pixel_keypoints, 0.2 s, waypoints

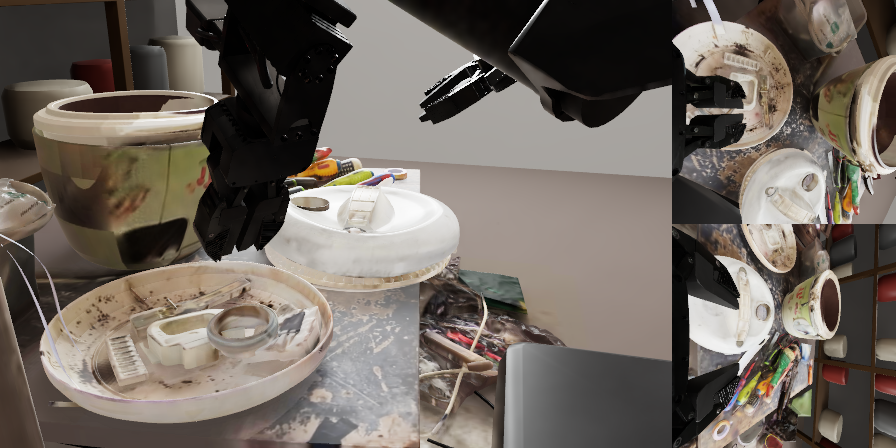R 114 -156 926, -82 48 30, 13 -37 92, 82. L -99 17 630, -26 65 71, 83 -23 51, 8. Camera 355, 0 -94 -35

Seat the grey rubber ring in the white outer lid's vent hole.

L443435442424558453390581432
